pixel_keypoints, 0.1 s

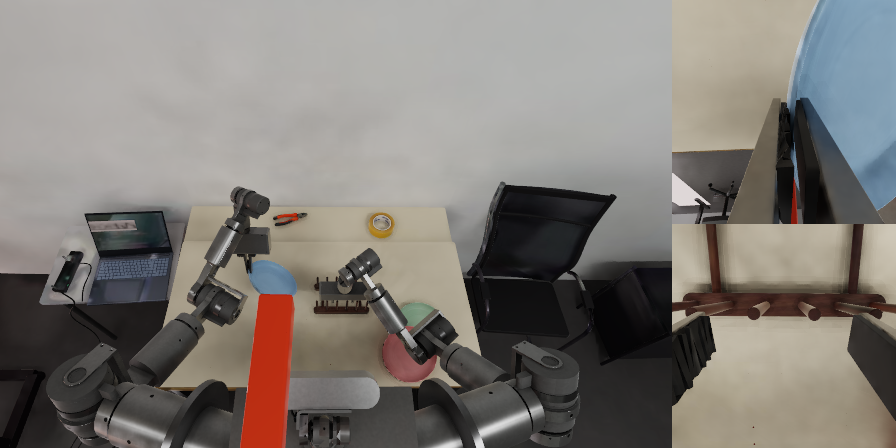R 24 276 1436, -2 41 91, 100 0 2, 66. L -308 161 1405, -1 84 54, 100 2 -1, 3. Camera 1478, 2 -56 -83

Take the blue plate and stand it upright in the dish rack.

R508600500496613500517613500 L416517469417559472414559471
